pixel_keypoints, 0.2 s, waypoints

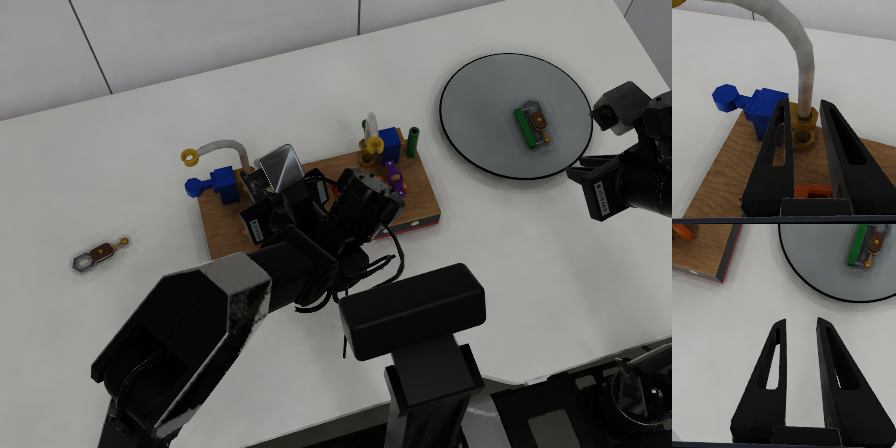R 283 -65 834, -37 -22 90, 85 -46 24, 20. L -100 -63 907, -55 -59 59, 82 -51 26, 22. Camera 902, 0 -45 -89

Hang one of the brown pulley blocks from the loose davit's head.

R826443500730429499760404501 L475516492440416492409444491
